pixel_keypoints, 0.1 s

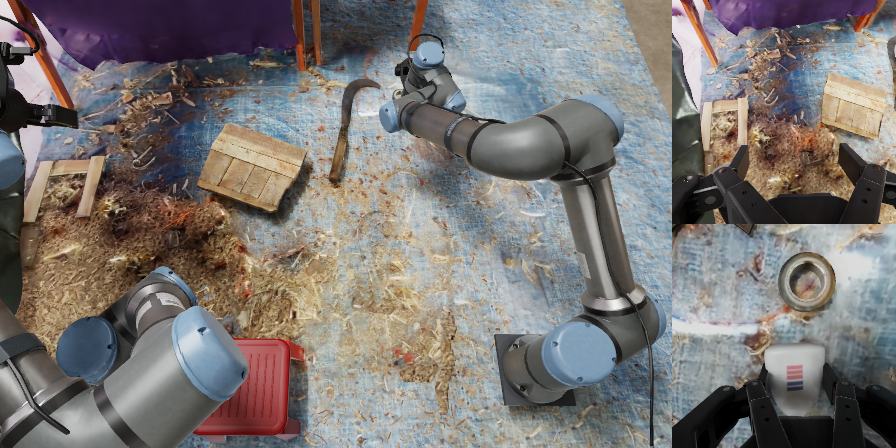R 223 -342 1426, -6 28 96, 98 -19 11, 53. L -524 -186 819, -1 -5 100, 100 2 1, 88. Camera 1143, 2 -44 -90

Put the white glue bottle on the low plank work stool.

R573299467560333471570331468
